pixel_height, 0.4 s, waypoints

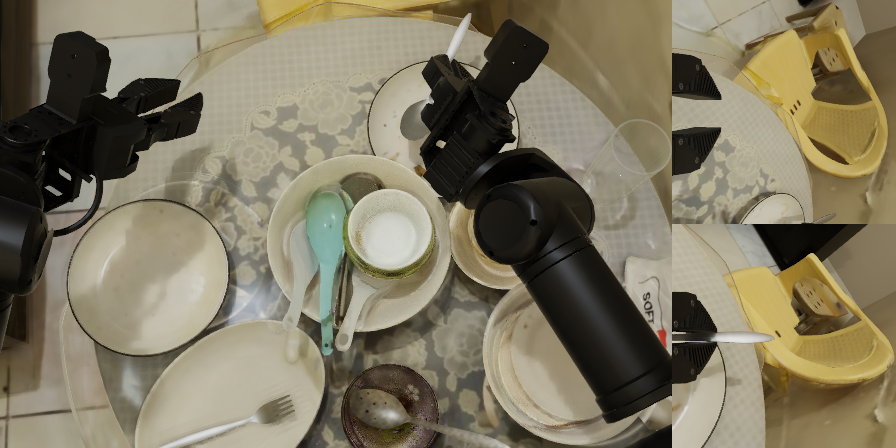R 143 863 489, -1 65 76, 88 37 -30, 9. L -183 796 412, 40 67 63, 84 0 -53, 27. Camera 954, 0 95 31, 100 0 0

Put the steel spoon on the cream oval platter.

R375080144503447493491 L182099158500500500499
